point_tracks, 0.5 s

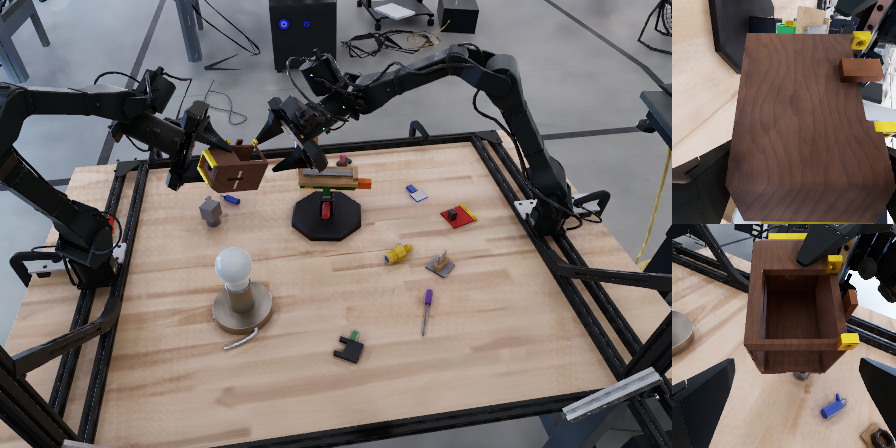R -139 -141 952, -81 58 -5, -53 -71 46, 79. L -224 -117 915, 90 42 14, 41 -69 -60, 72. Camera 726, 0 -73 -69
0: (316.0, 121.2, 0.958)
1: (279.5, 170.6, 0.929)
2: (256.8, 139.3, 0.975)
10: (163.4, 136.9, 0.898)
11: (228.2, 145.7, 0.887)
12: (215.6, 181.5, 0.942)

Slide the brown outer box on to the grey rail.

0: (307.9, 126.7, 0.957)
1: (270.9, 176.2, 0.928)
2: (248.7, 144.5, 0.974)
10: (163.4, 136.8, 0.898)
11: (225.2, 153.9, 0.900)
12: (218.3, 173.8, 0.930)
